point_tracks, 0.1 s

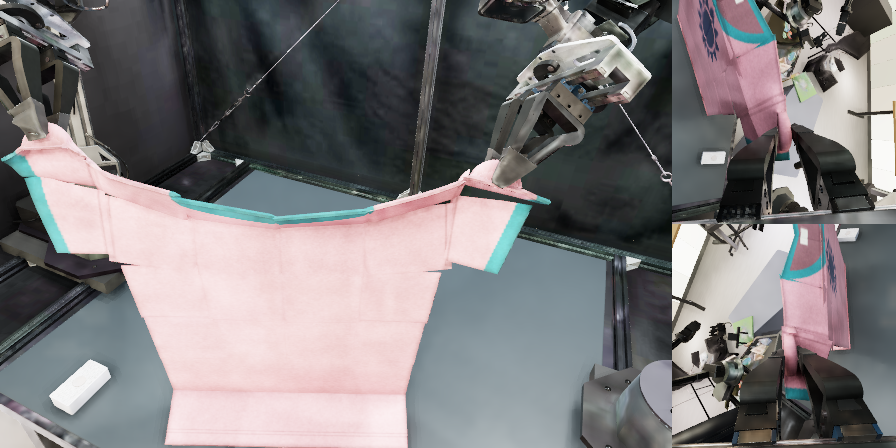R 140 -43 412, -66 75 3, -8 -10 99, 11. L -257 -82 419, 42 90 -9, -17 -2 -99, 11. Camera 588, 2 -82 -57
0: (591.5, 70.2, 0.409)
1: (505.5, 174.6, 0.397)
2: (490.5, 174.6, 0.428)
10: (-3.4, 13.7, 0.430)
11: (31.1, 127.0, 0.404)
12: (58.6, 134.5, 0.435)

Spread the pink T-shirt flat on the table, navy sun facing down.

0: (584.9, 86.9, 0.419)
1: (498.9, 186.5, 0.406)
2: (489.2, 186.9, 0.426)
10: (9.6, 38.7, 0.438)
11: (47.5, 153.4, 0.418)
12: (64.0, 156.9, 0.438)
